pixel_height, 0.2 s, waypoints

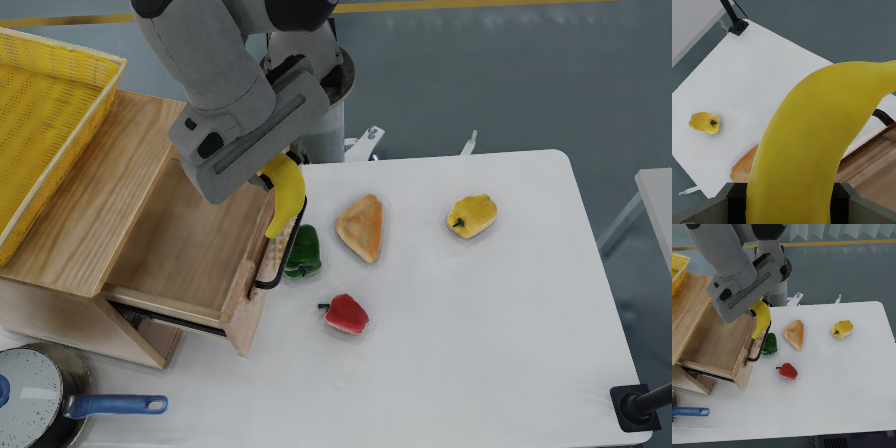R -87 618 424, 31 94 -11, -74 16 -66, 39. Camera 997, -2 88 48, 100 2 0

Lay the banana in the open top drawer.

R259166367486489491496
